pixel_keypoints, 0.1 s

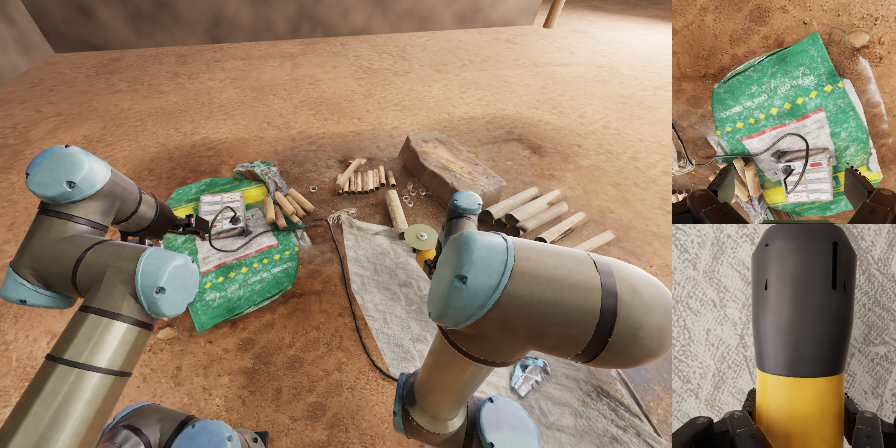R 333 162 972, 2 69 72, -91 31 -27, 62. L -338 25 665, -2 28 96, -100 5 -4, 87. Camera 906, -4 -69 -73

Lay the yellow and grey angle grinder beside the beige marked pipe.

R613533484608565481598571492
